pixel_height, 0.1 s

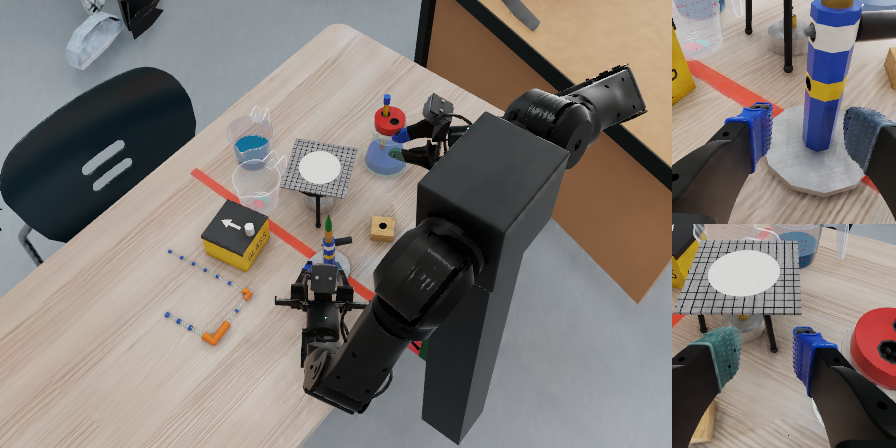R 120 1047 887, -91 36 19, 21 0 98, 31. L -16 1154 686, 2 21 98, 100 4 -3, 41. Camera 1206, 1 83 56, 100 -1 0

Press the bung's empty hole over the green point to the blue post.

R402136155501502502501 L319271053496507507501
